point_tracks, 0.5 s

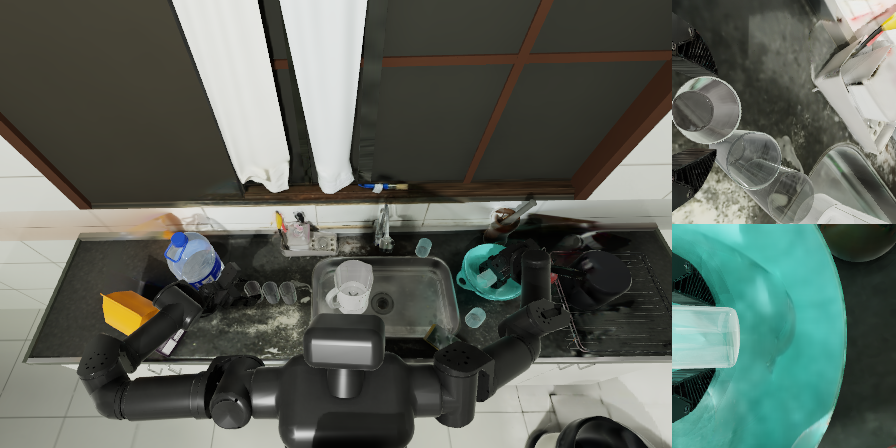R 591 209 1386, 5 46 89, 48 77 -42, 54. L -309 245 1318, 44 6 90, 71 59 -38, 65. Camera 1321, -2 -54 -84
0: (499.8, 267.0, 1.279)
1: (482.4, 270.1, 1.401)
2: (495.1, 285.9, 1.370)
10: (228.8, 294.4, 1.211)
11: (259.1, 298.3, 1.302)
12: (244.9, 282.8, 1.335)

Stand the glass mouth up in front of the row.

0: (501.0, 265.7, 1.271)
1: (487.0, 273.4, 1.384)
2: (492.5, 280.2, 1.370)
10: (231.2, 288.2, 1.165)
11: (263.5, 291.9, 1.253)
12: (248.3, 276.2, 1.288)
